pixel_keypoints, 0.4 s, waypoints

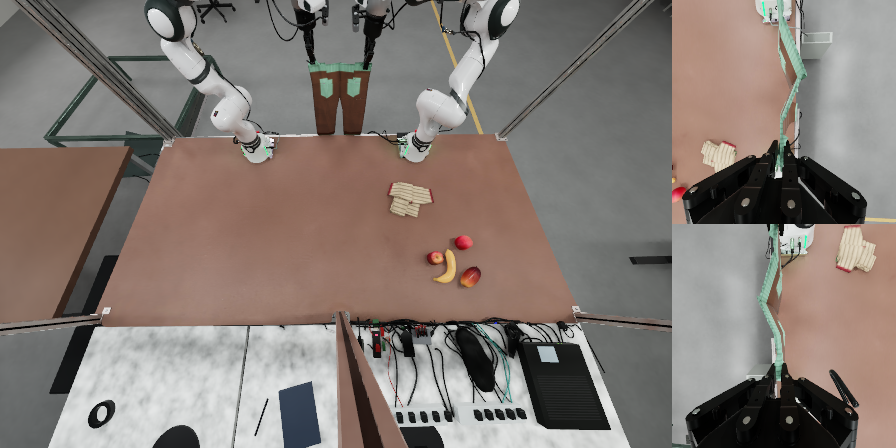R -107 -746 854, 7 34 94, 2 94 -35, 11. L 139 -743 879, -7 35 94, -2 -94 34, 13. Camera 1040, 0 -35 -94

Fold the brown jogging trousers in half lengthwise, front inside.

R471211500477260497477264502 L536222501529268498530272503
